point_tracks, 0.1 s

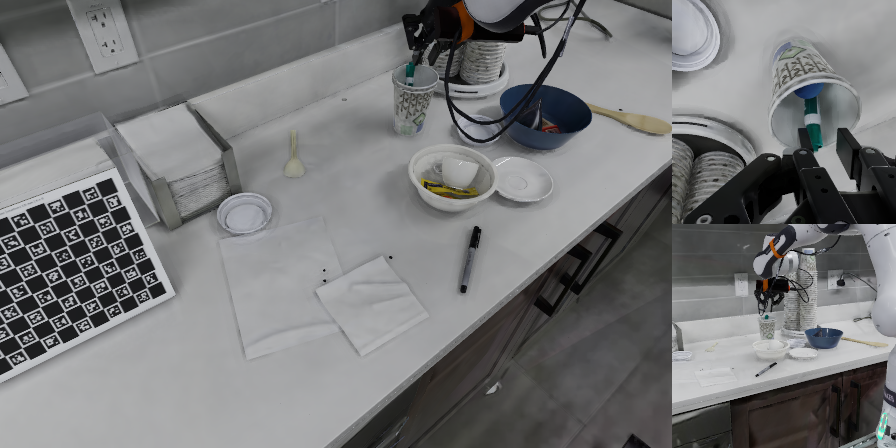R 163 -306 842, -17 35 92, -98 6 -21, 26. Camera 579, 1 -68 -74
0: (451.3, 5.4, 0.732)
1: (436.6, 57.4, 0.847)
2: (412.8, 56.9, 0.837)

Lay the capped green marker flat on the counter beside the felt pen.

0: (450.8, 5.1, 0.730)
1: (435.6, 57.2, 0.845)
2: (412.2, 56.7, 0.836)
